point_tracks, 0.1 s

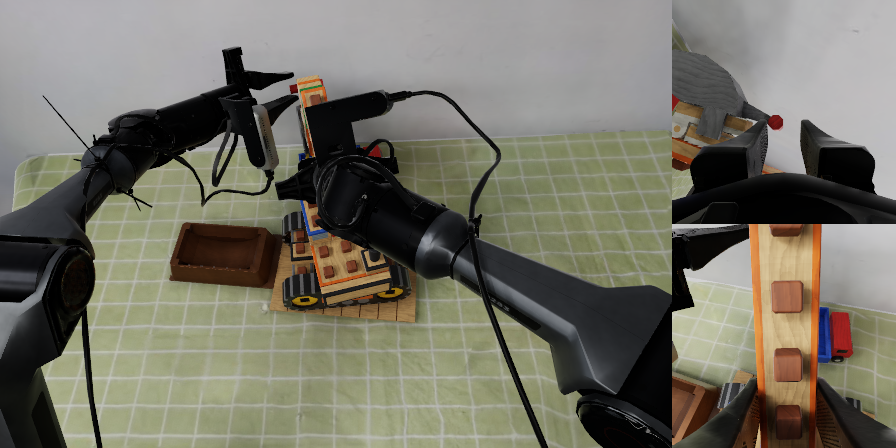R -7 -71 646, -12 -22 97, 97 -23 7, 31. L -72 -198 715, 76 -42 50, -17 -86 -48, 26. Camera 711, -5 -54 -84
0: (342.1, 182.3, 0.529)
1: (311.3, 174.2, 0.644)
2: (349.2, 165.6, 0.647)
10: (214.1, 113.4, 0.655)
11: (283.2, 71.8, 0.704)
12: (290.0, 103.5, 0.726)

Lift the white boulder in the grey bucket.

0: (342.0, 182.4, 0.529)
1: (312.9, 173.8, 0.644)
2: (347.7, 165.9, 0.647)
10: (198.1, 120.0, 0.646)
11: (269.1, 77.7, 0.695)
12: (276.3, 109.5, 0.717)
